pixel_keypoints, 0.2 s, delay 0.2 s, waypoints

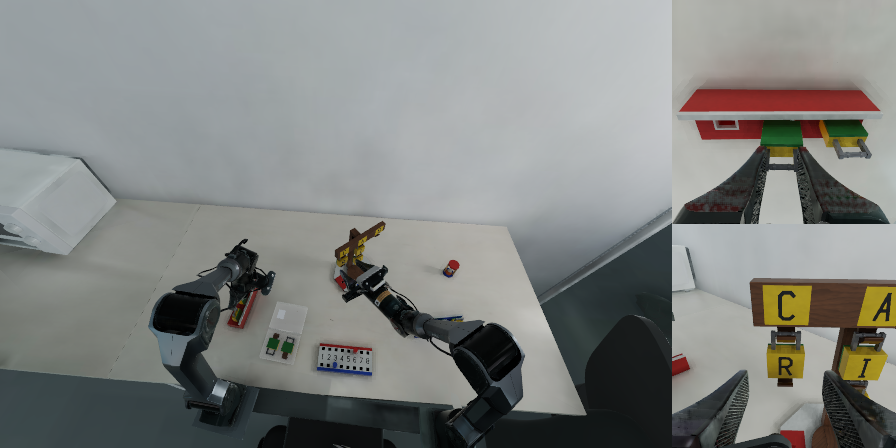R 47 140 833, -60 -51 61, 80 -46 39, 57. L -311 229 882, -28 61 74, -16 73 -66, 25. Camera 917, 2 -63 -78

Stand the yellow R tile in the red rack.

R533594525497568521518547524 L408578500404610504408596496
